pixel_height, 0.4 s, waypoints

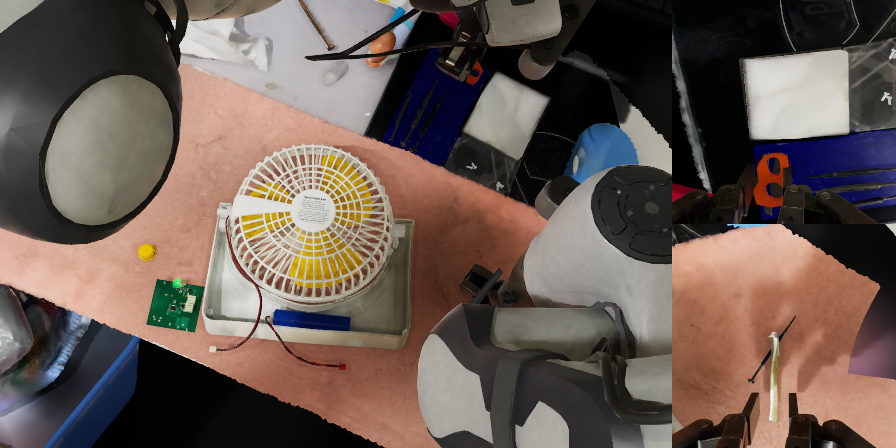R 200 837 188, 0 100 0, 80 0 -59, 27. L 176 848 499, 0 100 0, -54 0 -84, 27. Camera 867, 4 94 34, 100 -4 0

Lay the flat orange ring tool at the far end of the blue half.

R509340031500500500501 L465064020500501500475
